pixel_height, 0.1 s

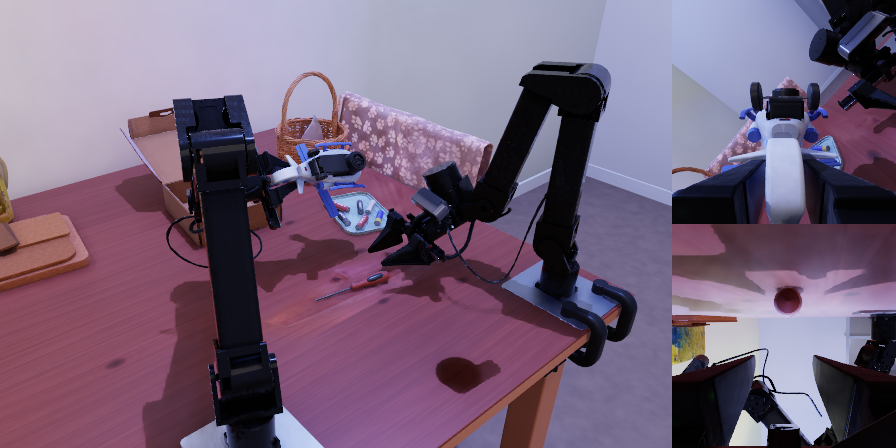R 80 578 897, -85 31 -43, 44 -1 -90, 46. L -67 463 985, 85 7 52, 31 73 -61, 24. Camera 633, 0 50 87, 100 0 0

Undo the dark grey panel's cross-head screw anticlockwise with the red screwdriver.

R381256054500499500499 L300178167498500500476
